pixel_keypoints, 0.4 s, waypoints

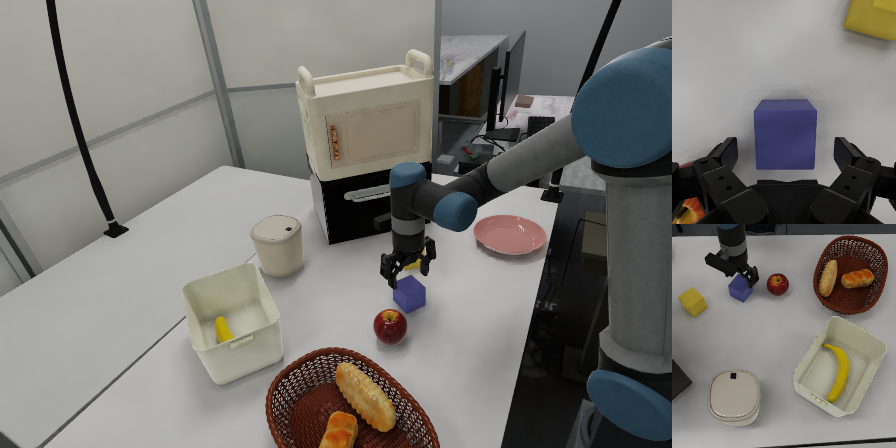R 181 137 1031, 10 84 53, 89 -32 33, 85. Camera 758, -10 -84 -53

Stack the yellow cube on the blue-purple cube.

R573472623555534626591521607
